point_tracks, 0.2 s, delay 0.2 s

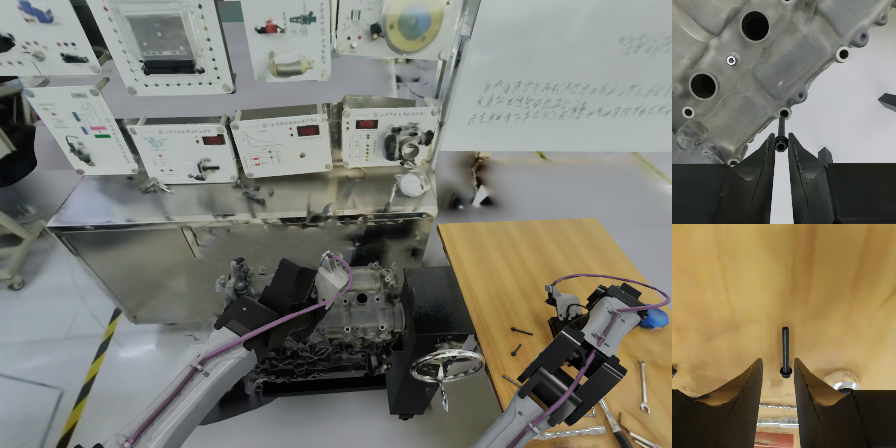R 561 337 843, -1 58 82, 100 -5 5, 23. L -55 207 724, 34 14 93, 74 57 -36, 9. Camera 888, -1 -70 -72
0: (594.1, 346.7, 0.745)
1: (555.1, 361.1, 0.842)
2: (572.0, 359.9, 0.844)
10: (282.4, 330.1, 0.612)
11: (315.0, 326.2, 0.719)
12: (305.2, 316.9, 0.729)

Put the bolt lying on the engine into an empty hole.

0: (594.2, 346.7, 0.745)
1: (555.0, 361.1, 0.842)
2: (572.2, 359.9, 0.844)
10: (284.6, 329.7, 0.620)
11: (314.5, 325.7, 0.728)
12: (307.9, 319.4, 0.735)
